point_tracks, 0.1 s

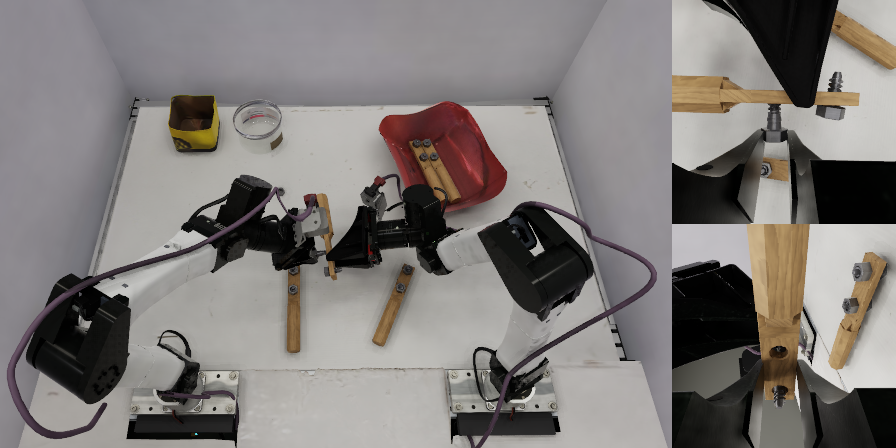R -2 67 929, -98 11 18, 21 46 86, 26. L -48 58 935, 81 16 56, 16 86 -48, 21. Camera 978, 0 -49 -87
0: (396.4, 252.5, 0.908)
1: (332.7, 253.4, 0.909)
2: (337.6, 262.8, 0.949)
10: (256.6, 245.1, 0.868)
11: (313.1, 262.5, 0.926)
12: (310.2, 244.2, 0.945)

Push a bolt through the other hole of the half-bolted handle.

0: (395.8, 252.8, 0.908)
1: (333.6, 257.2, 0.921)
2: (335.8, 261.3, 0.938)
10: (255.4, 241.4, 0.866)
11: (311.7, 254.8, 0.927)
12: (310.4, 245.8, 0.937)
